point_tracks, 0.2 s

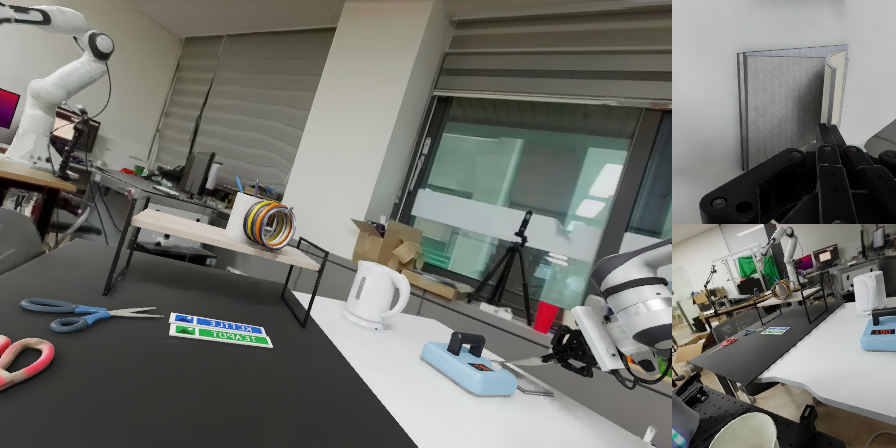R 545 348 855, -50 56 66, -6 -78 62, 2. Camera 264, 30 -95 0
0: (594.3, 343.6, 0.776)
1: (549.2, 363.2, 0.848)
2: (545.3, 354.2, 0.862)

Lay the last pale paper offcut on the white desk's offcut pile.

0: (593.3, 360.7, 0.774)
1: (548.4, 378.7, 0.847)
2: (544.9, 370.4, 0.859)
